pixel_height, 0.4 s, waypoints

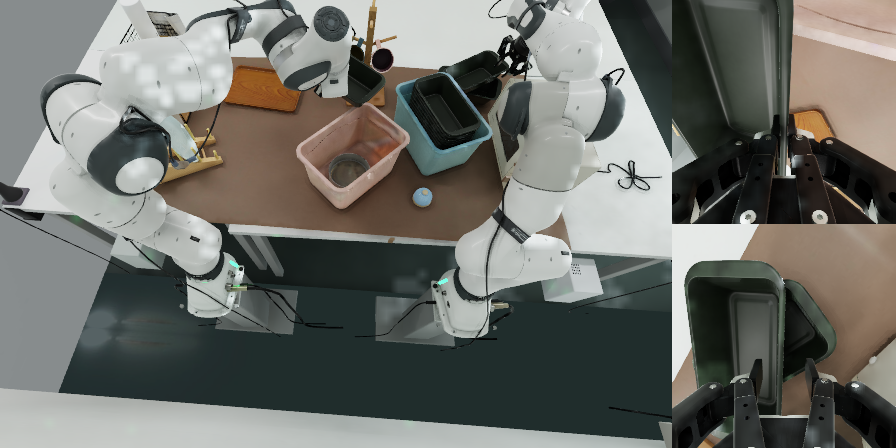R 608 793 983, -13 96 25, 51 28 -81, 44. L -10 682 773, -2 87 50, -62 38 -68, 9. Camera 951, 1 91 42, 100 -1 0

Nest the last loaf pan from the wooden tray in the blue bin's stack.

R497071153500503504501 L356089278498514500491
